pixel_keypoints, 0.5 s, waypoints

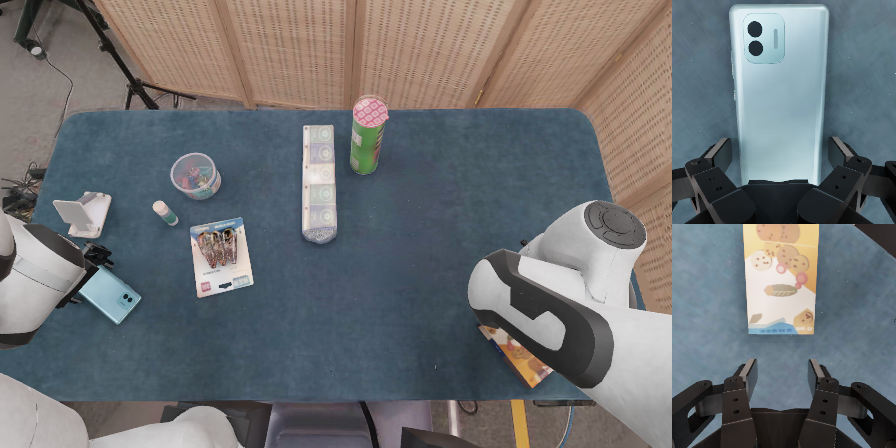R 322 137 752, 0 42 91, -83 51 -24, 46. L -537 128 871, 1 38 93, -57 76 -31, 85. Camera 862, -1 -38 -93

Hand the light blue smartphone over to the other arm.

R688575498677579507639627490 L223563500248602508269570492
